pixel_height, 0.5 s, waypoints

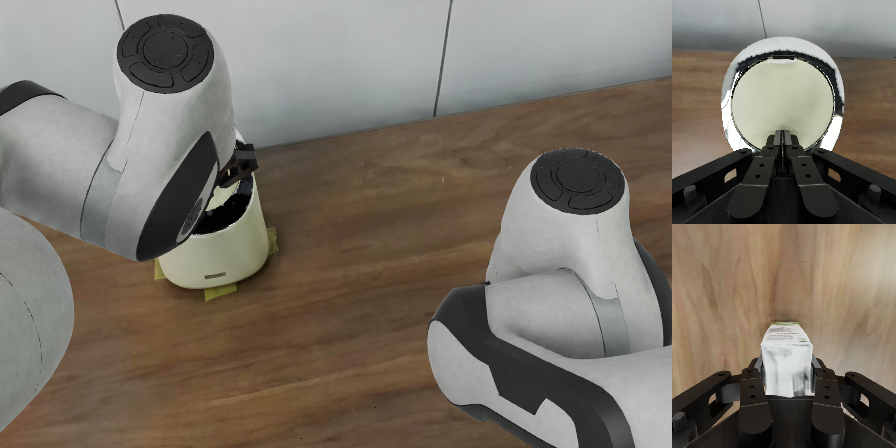R 177 924 380, 0 100 -1, 21 -1 -98, 37. L -143 849 531, -6 97 25, 97 0 25, 2. Camera 1006, 0 87 50, 100 0 0

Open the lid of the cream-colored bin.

R509352078498500510548 L204213185500500499552
